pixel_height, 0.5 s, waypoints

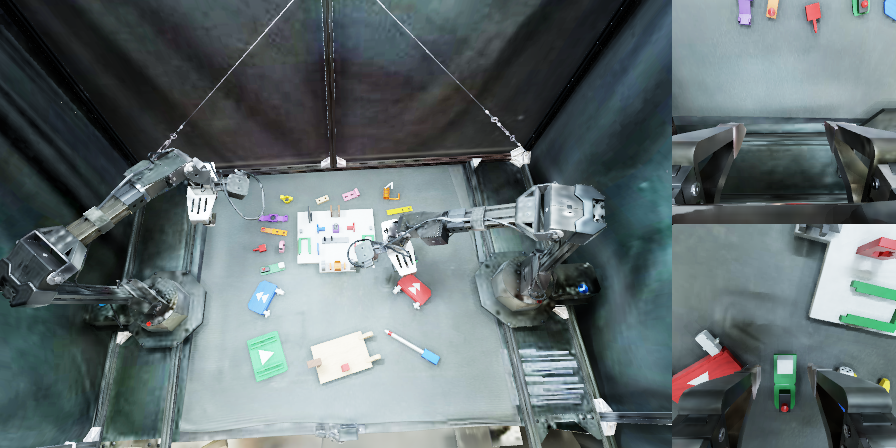R 147 1002 371, -1 100 0, -25 0 97, 40. L -331 863 458, 1 100 1, 4 1 -100, 65. Camera 1036, -2 90 43, 100 2 0

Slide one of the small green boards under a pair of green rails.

R396264007500500499499 L213211173
